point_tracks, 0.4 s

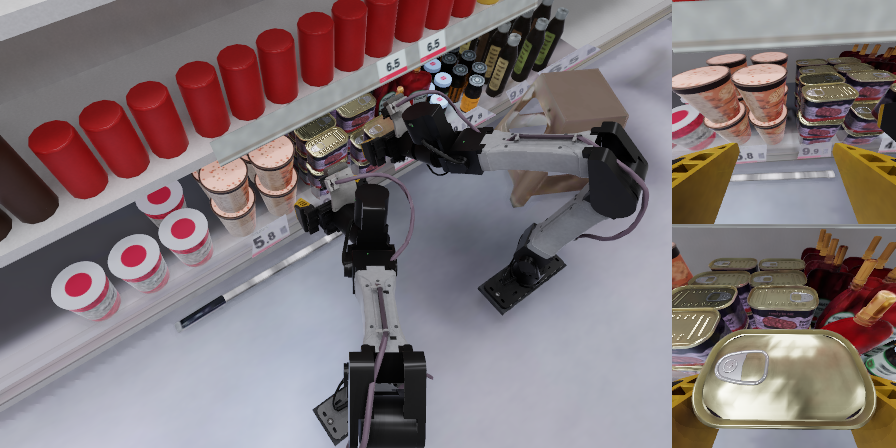R 112 -203 1023, -49 -35 80, 82 -50 28, 92. L -24 -63 911, -51 -53 68, 85 -44 29, 93. Camera 1060, 0 -52 -86
0: (418.5, 146.3, 0.927)
1: (365.3, 146.2, 1.007)
2: (404.0, 124.3, 1.039)
10: (355.6, 224.6, 0.830)
11: (347.4, 181.8, 0.928)
12: (299.7, 204.9, 0.895)

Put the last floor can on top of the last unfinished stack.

0: (416.3, 145.0, 0.931)
1: (367.7, 142.5, 1.013)
2: (398.0, 125.4, 1.038)
10: (355.5, 225.0, 0.832)
11: (347.6, 182.6, 0.930)
12: (299.6, 205.6, 0.897)
